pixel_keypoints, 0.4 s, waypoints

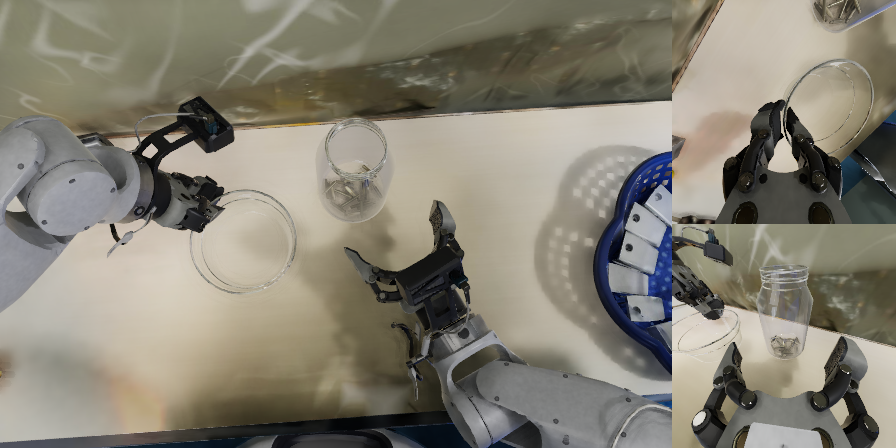R 66 -3 725, -48 -85 22, 88 -47 13, 120. L -162 -19 763, 42 11 90, 68 62 -39, 2. Camera 797, 0 -25 -97

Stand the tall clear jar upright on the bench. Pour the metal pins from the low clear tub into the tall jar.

R602622500502537500600457500 L317460516384489514377477512
